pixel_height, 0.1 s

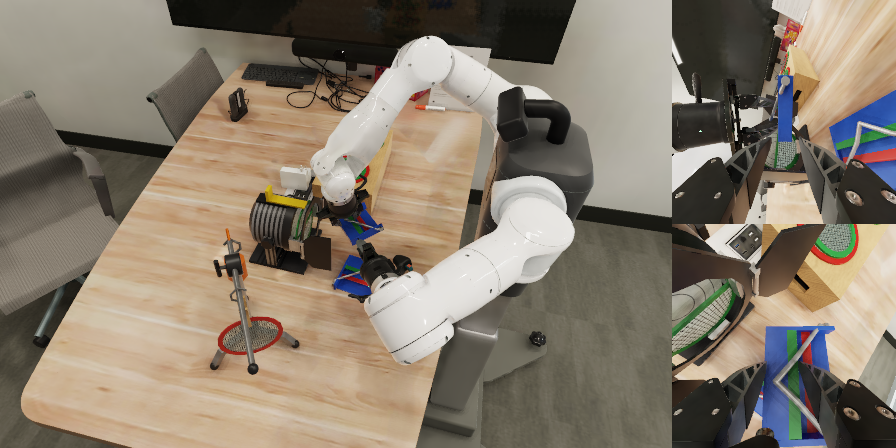R 31 894 886, 14 94 32, 90 -26 36, 42. L 64 887 784, -31 22 93, 32 94 -12, 34. Camera 1042, 0 71 70, 100 0 0

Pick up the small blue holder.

R348222149500500500478 L359246153500500500502
